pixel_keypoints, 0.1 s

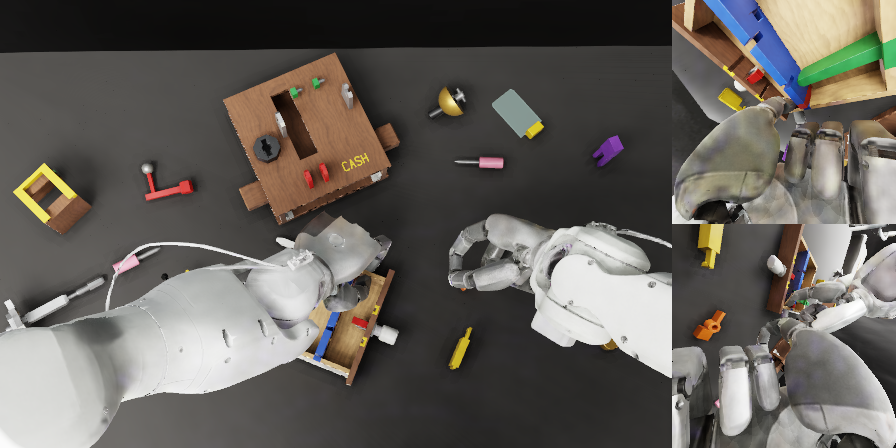R 143 58 959, -64 44 63, -34 58 -75, 0, tips -42 -88 187, -40 -93 186, -23 -75 100, -5 -78 94, 15 -85 83. L 46 67 1006, 25 30 92, 29 -93 23, 4, tips -36 90 189, -36 101 188, -17 77 102, 2 78 96, 21 80 84. Camera 1026, 0 -23 -97

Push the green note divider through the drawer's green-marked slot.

R688507500615562500611576500t500500500i500500500 L516541499539568498534589499m500500500
